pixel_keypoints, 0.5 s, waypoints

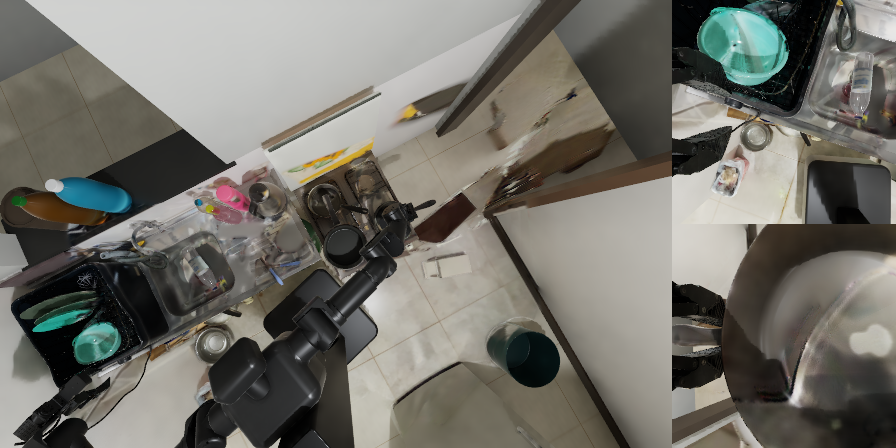R 399 -70 1513, 46 -14 88, -41 -91 7, 23. L -861 560 1088, -2 -1 100, 73 68 3, 39. Camera 1480, 0 -9 -100

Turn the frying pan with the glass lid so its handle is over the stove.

R569475501575470503571466502 L241754501276735501262716501
